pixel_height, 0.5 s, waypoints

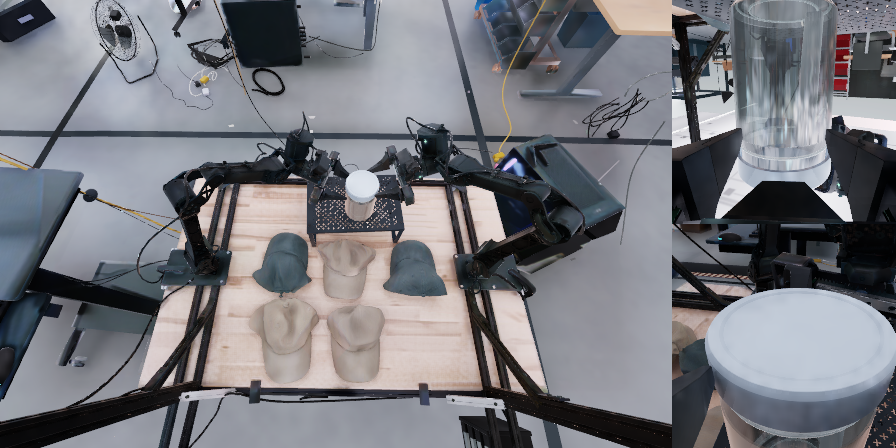R 113 646 440, -95 26 -19, -20 0 98, 80. L 33 685 450, 92 20 -35, 35 -1 93, 69. Camera 927, 0 90 43, 100 0 0

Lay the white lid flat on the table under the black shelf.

R374183282499500500490 L346187244500500500499
